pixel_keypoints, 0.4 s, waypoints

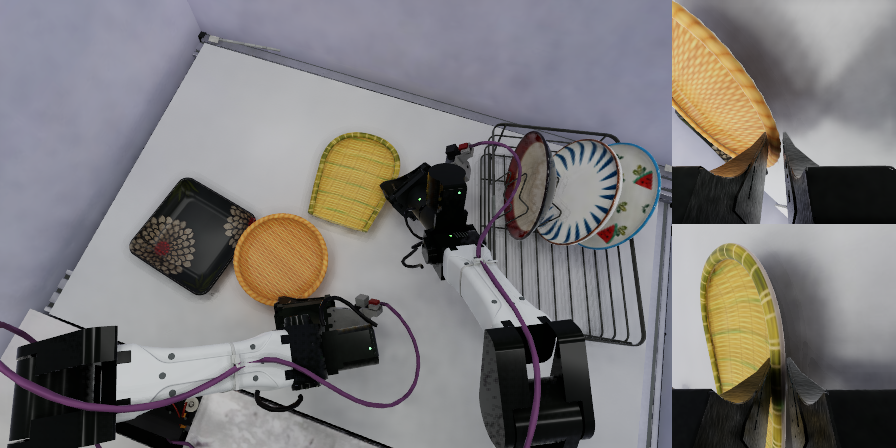R 110 -80 807, -26 -58 77, 64 49 59, 10. L -90 145 718, -8 -28 96, 10 95 29, 11. Camera 774, 0 -33 -94

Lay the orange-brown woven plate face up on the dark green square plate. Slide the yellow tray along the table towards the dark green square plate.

R580498433552443449559452441 L410651483420607484418592489
